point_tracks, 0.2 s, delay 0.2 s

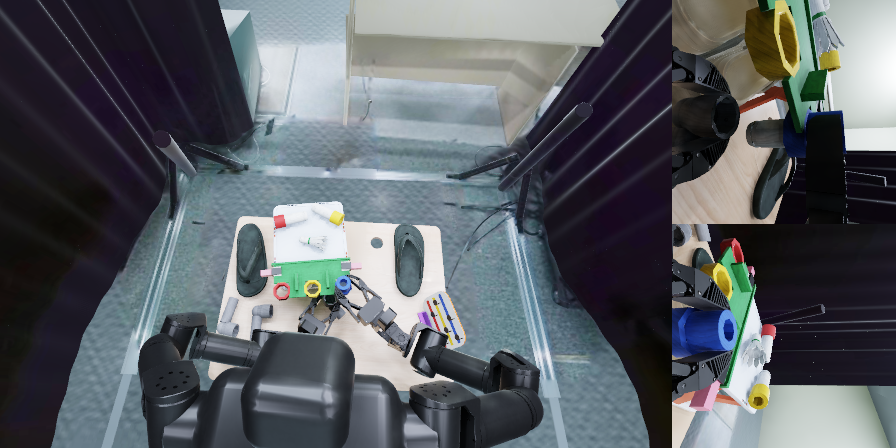R 20 183 1069, -70 -65 28, 71 -63 30, 43. L -18 250 1167, 49 -65 58, 84 52 -14, 47. Camera 1233, 1 -44 -90
0: (370.9, 311.4, 1.034)
1: (335.1, 290.3, 1.059)
2: (349.6, 276.3, 1.078)
10: (311.7, 327.6, 1.097)
11: (339.0, 303.8, 1.162)
12: (322.4, 293.0, 1.171)

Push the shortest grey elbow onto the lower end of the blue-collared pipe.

0: (370.9, 311.4, 1.034)
1: (340.1, 285.4, 1.066)
2: (344.7, 281.0, 1.072)
10: (318.5, 324.5, 1.116)
11: (339.9, 296.5, 1.176)
12: (334.4, 293.0, 1.180)
